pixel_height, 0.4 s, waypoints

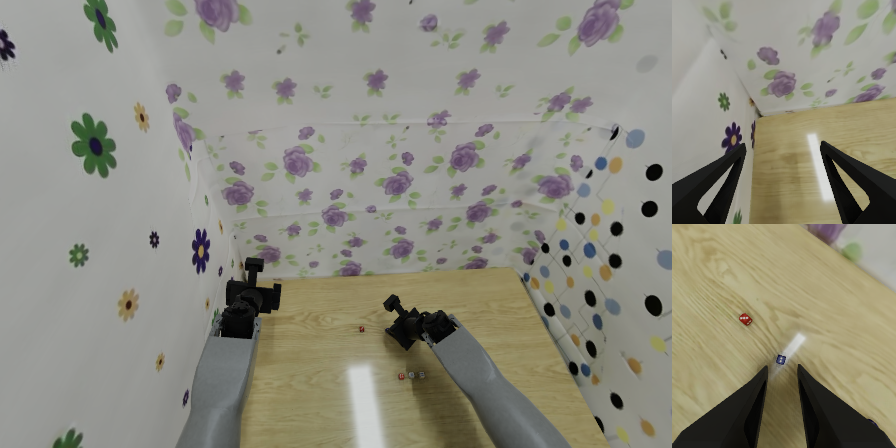R 174 887 403, -39 83 40, 71 -1 70, 35. L -216 722 448, -6 60 79, 99 14 -3, 89. Base. Camera 930, 0 73 69, 100 0 0

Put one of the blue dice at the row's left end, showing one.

R392326042499514498501 B500500500
